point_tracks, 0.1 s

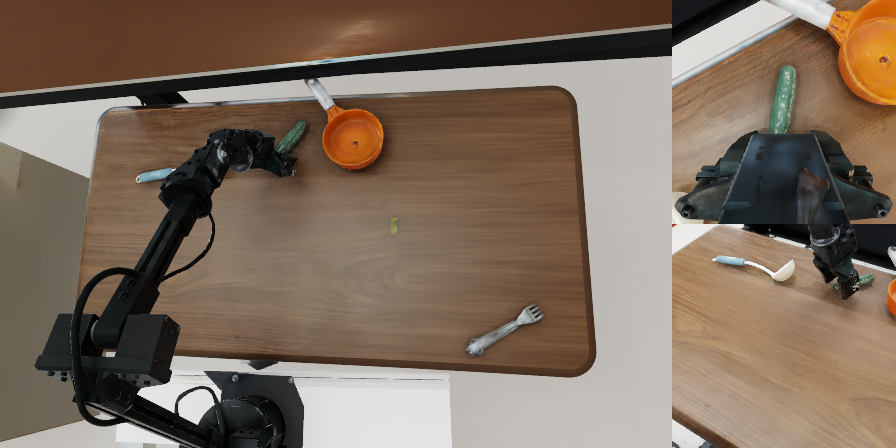R -90 -99 750, 38 -14 92, 84 48 -27, 43. Camera 711, -19 -20 -96
0: (229.6, 159.2, 0.640)
1: (258.7, 147.9, 0.758)
2: (292.7, 166.8, 0.741)

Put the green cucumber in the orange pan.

0: (239.0, 138.0, 0.638)
1: (263.8, 139.1, 0.760)
2: (297.1, 160.7, 0.743)
